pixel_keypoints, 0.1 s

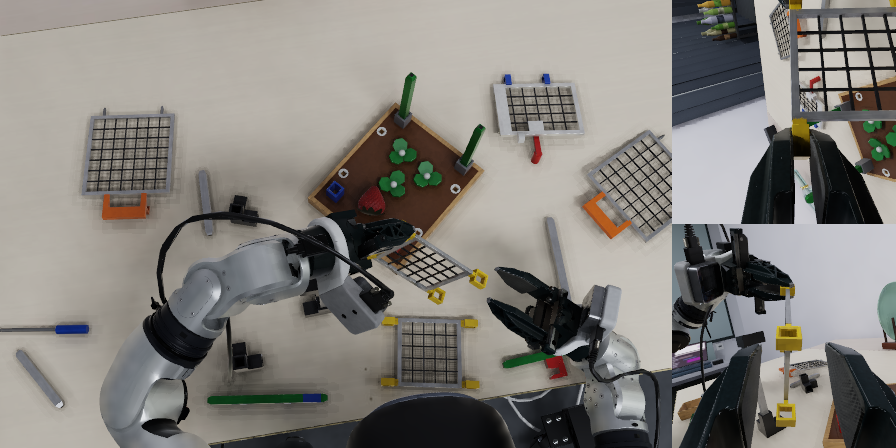R 181 71 810, -81 -51 -30, 33 -81 48, 35. L 70 8 770, 82 -16 56, -49 30 81, 9. Camera 938, 0 -29 -96

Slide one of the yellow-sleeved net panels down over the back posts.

R740671500658626501668568499 L471542499560514494572505503
